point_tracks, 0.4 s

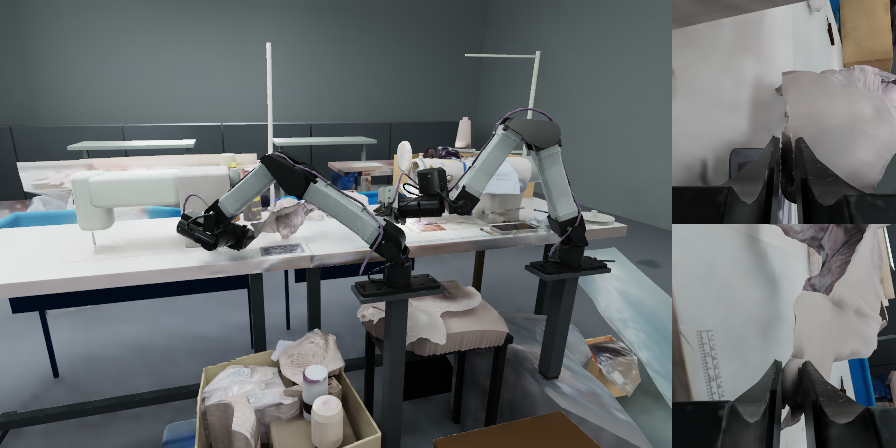R 119 -31 1189, -90 4 44, 6 -97 22, 12. L -258 31 1256, 23 -13 96, 32 -92 -21, 9. Camera 438, 0 -96 -29
0: (417.0, 211.1, 1.136)
1: (376.4, 218.7, 1.186)
2: (376.8, 208.1, 1.193)
10: (234.0, 240.8, 1.141)
11: (253.7, 229.8, 1.253)
12: (251.1, 238.4, 1.259)

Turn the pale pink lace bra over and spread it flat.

0: (416.9, 212.0, 1.138)
1: (376.7, 218.5, 1.190)
2: (376.8, 211.8, 1.194)
10: (234.0, 240.8, 1.141)
11: (253.3, 231.1, 1.254)
12: (251.5, 237.1, 1.258)
